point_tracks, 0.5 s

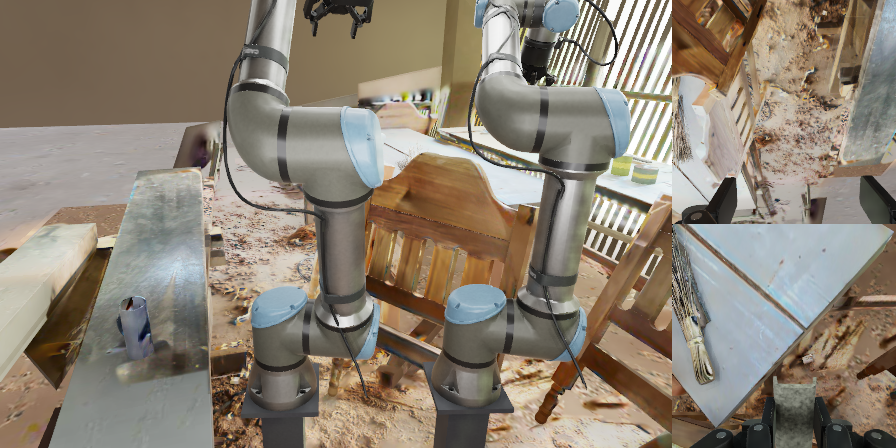R 514 -338 1301, -2 76 65, 83 37 -41, 30. L -7 -438 1093, -19 54 82, -97 4 -25, 88. Camera 1151, 0 -93 -36
0: (534.2, 59.3, 1.223)
1: (512.7, 99.7, 1.311)
2: (530.6, 104.5, 1.291)
10: (343.4, -13.4, 0.994)
11: (310.4, 34.4, 1.079)
12: (355.3, 37.1, 1.106)

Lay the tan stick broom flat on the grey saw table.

0: (532.2, 59.9, 1.228)
1: (516.2, 101.6, 1.309)
2: (523.4, 103.5, 1.301)
10: (333.9, -28.4, 0.955)
11: (300.0, 22.0, 1.040)
12: (346.4, 24.6, 1.068)
